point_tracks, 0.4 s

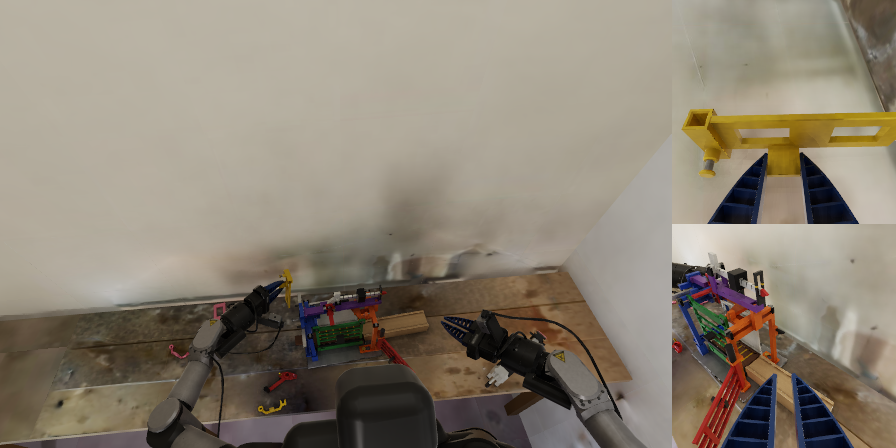R 312 277 977, -71 -24 66, 64 -59 48, 12. L -197 216 1226, 61 -46 65, -11 76 64, 26. Camera 1203, -3 -65 -76
0: (490.0, 342.6, 0.898)
1: (444.1, 326.9, 0.969)
2: (449.8, 318.5, 0.985)
10: (254.0, 306.2, 1.148)
11: (279.9, 289.6, 1.241)
12: (280.0, 281.2, 1.211)

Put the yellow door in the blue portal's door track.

0: (489.9, 342.6, 0.898)
1: (444.2, 326.8, 0.969)
2: (449.7, 318.6, 0.984)
10: (261.6, 304.9, 1.168)
11: (291.2, 285.9, 1.224)
12: (290.5, 283.0, 1.209)
